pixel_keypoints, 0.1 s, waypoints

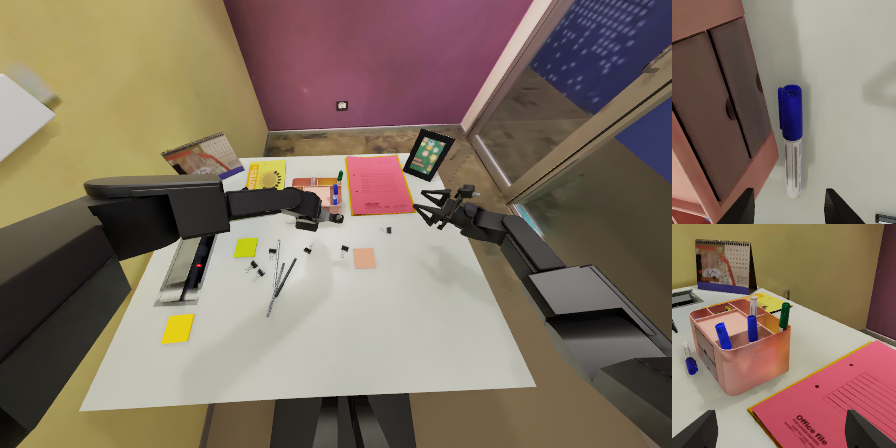R 260 -74 573, -82 -46 35, 57 -71 41, 60. L -92 -18 656, -11 15 98, -16 97 -17, 33. Base. Camera 661, 0 -50 -87

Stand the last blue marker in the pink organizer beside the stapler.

R624490501578479498589451504 L473483511473502510475485507 B500500500
